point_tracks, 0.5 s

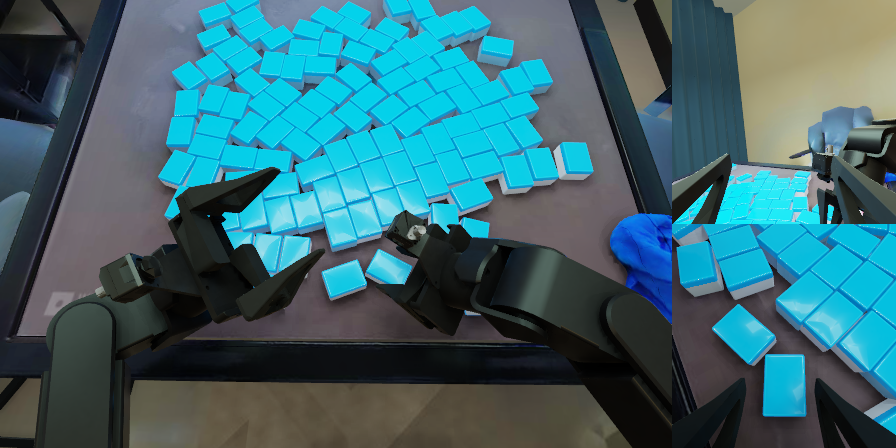R 74 57 452, -56 -1 83, 49 -81 32, 54. L -41 -7 311, 80 -53 -29, 49 85 -20, 79. Camera 485, -1 -37 -93
0: (482.2, 284.1, 0.353)
1: (382.5, 295.8, 0.440)
2: (408.3, 245.1, 0.464)
10: (192.8, 283.2, 0.346)
11: (315.7, 266.0, 0.301)
12: (262.4, 168.7, 0.322)

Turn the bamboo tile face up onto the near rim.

0: (473.3, 283.8, 0.374)
1: (380.8, 296.8, 0.462)
2: (405.8, 248.2, 0.487)
10: (193.0, 283.3, 0.346)
11: (316.2, 266.5, 0.301)
12: (262.2, 168.4, 0.322)
